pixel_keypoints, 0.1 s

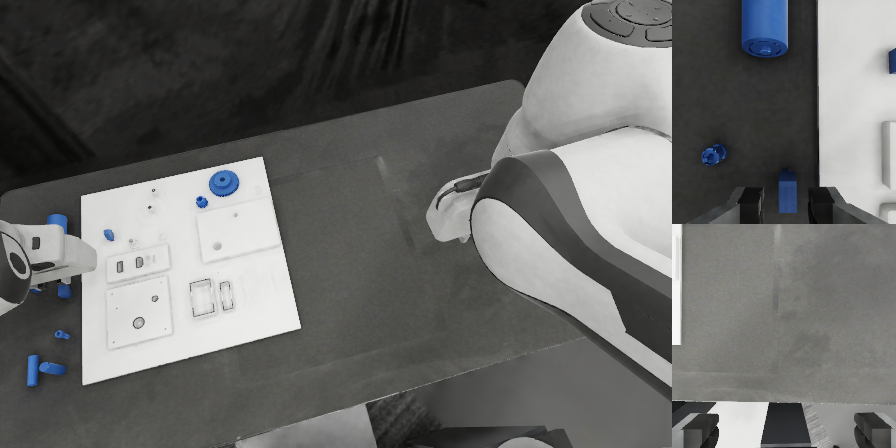R 201 -2 525, 3 46 89, 96 -27 11, 77. L -508 103 771, 1 43 90, 97 -23 10, 24. Camera 790, -1 -43 -90

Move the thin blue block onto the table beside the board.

R702412500625515500702481500 L185511494242550494217559494
